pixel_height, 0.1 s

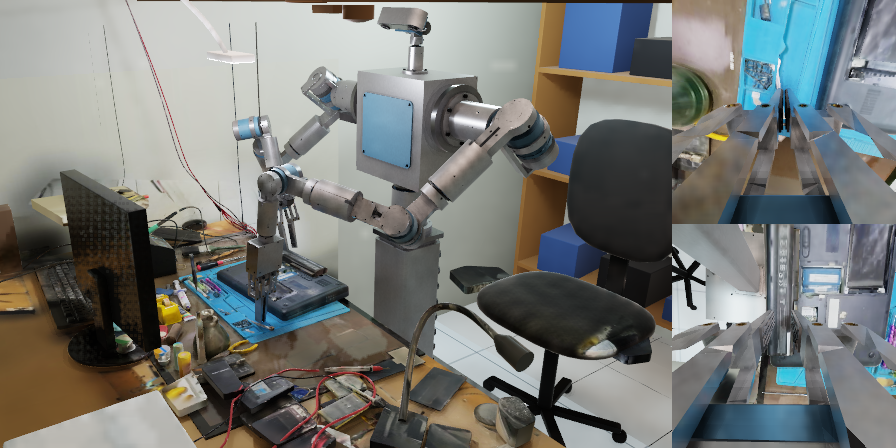R -138 682 1696, 18 96 -21, -76 0 -65, 23. L -189 745 1370, -11 99 8, 67 1 74, 2. Camera 773, 0 34 94, 100 0 0

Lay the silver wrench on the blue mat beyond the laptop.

R290244091500500500501 L262309053500493498540
